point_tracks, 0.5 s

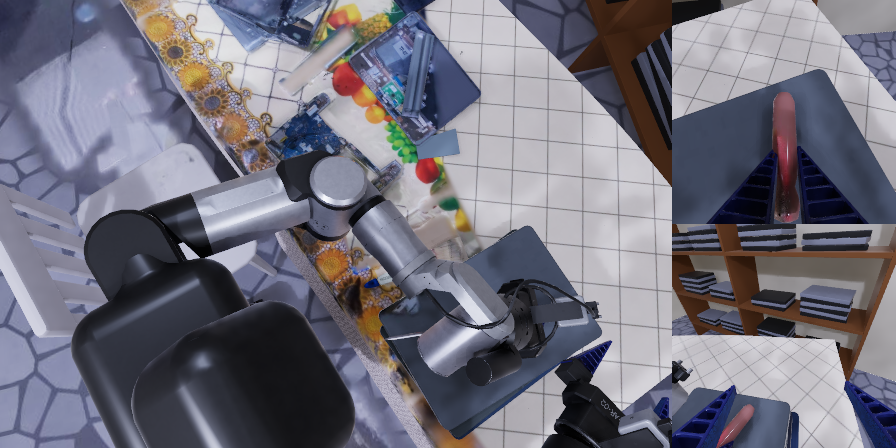R 427 214 675, 71 -58 39, 67 72 -15, 103. L 361 161 836, 71 5 71, 14 97 -22, 20. Camera 1012, 0 -21 -98
0: (593.2, 437.7, 0.628)
1: (602.6, 340.9, 0.684)
2: (669.0, 407.7, 0.666)
10: (510.0, 321.3, 0.751)
11: (543.1, 326.6, 0.832)
12: (537.8, 303.8, 0.840)

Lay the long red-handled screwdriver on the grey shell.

0: (593.2, 437.6, 0.628)
1: (602.7, 340.8, 0.684)
2: (669.0, 407.6, 0.666)
10: (508.6, 320.6, 0.757)
11: (540.1, 319.9, 0.840)
12: (537.5, 308.5, 0.844)
